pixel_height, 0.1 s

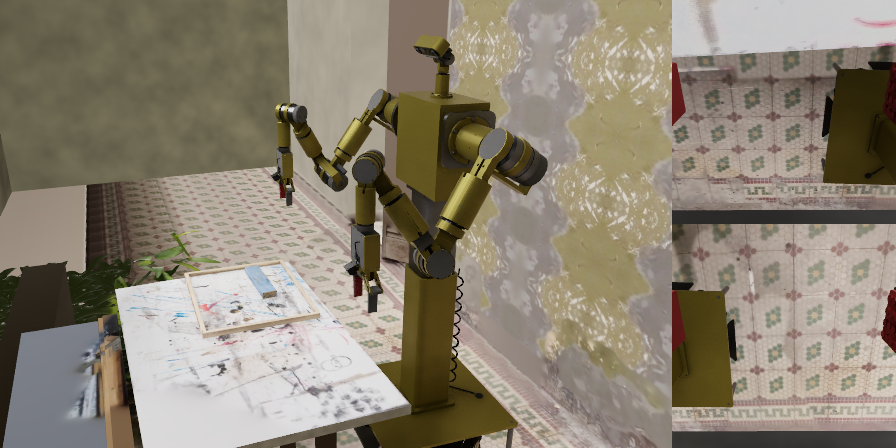R -192 700 2168, 0 100 2, -34 -2 94, 83. L 73 703 1338, 1 100 -1, -34 1 94, 83. Base. Camera 859, 0 34 94, 100 0 0

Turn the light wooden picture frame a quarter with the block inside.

R286202159 L365304156 B510500500
